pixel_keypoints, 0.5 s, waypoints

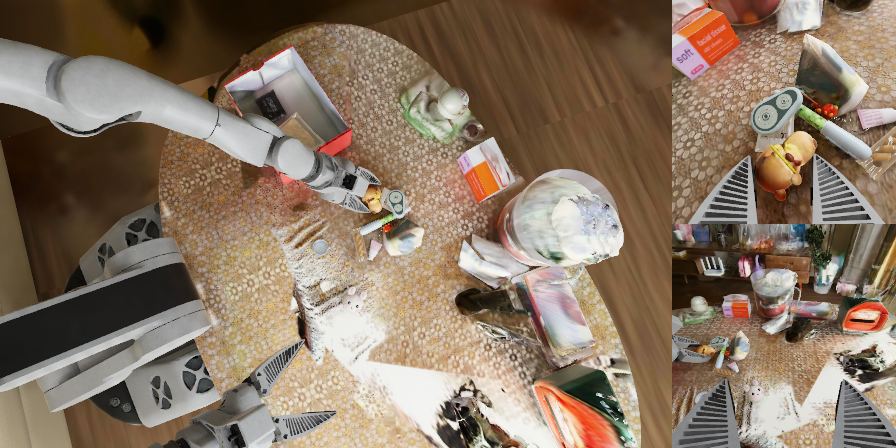R -38 269 776, 70 -21 68, 43 89 -17, 119. L 85 -71 1118, 58 20 79, -36 93 3, 63. Camera 1118, 1 -17 -99

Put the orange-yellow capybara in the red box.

R422781500463677499494785501 L507438500529479500539437500
